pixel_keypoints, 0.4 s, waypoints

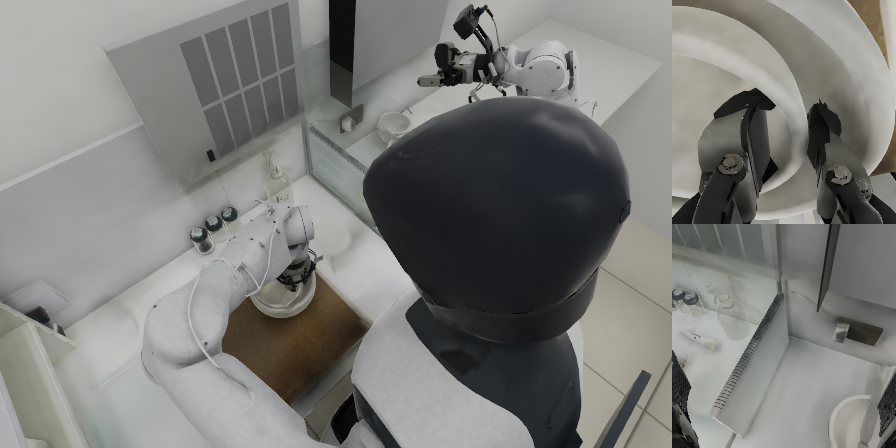R 205 -361 831, -88 -20 43, 43 -73 53, 120. L -100 151 952, 0 58 82, 95 -25 18, 18. Camera 951, 0 -58 -81

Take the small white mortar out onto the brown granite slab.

L457547489466580488459583491
